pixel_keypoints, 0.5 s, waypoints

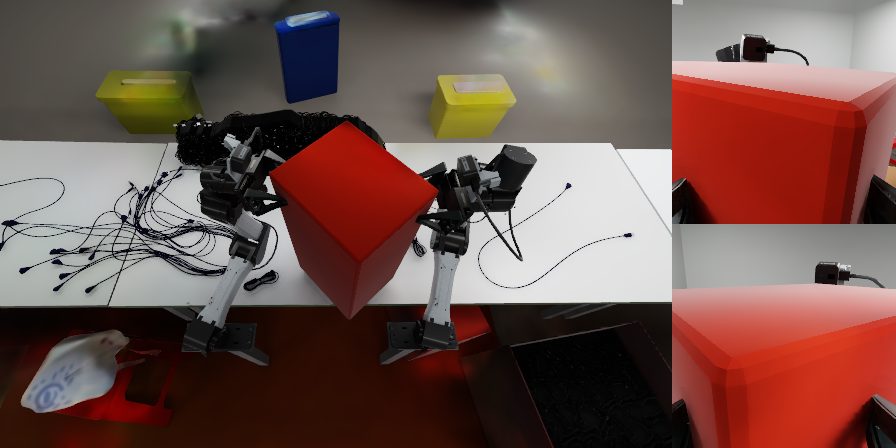R 155 -48 574, -99 3 -15, -9 -89 44, 82. L -96 -80 601, 96 11 -27, -24 83 -51, 80. Camera 970, 2 -50 -87

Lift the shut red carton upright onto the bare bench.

R614414558567448558554395558 L403415495445435479456380469
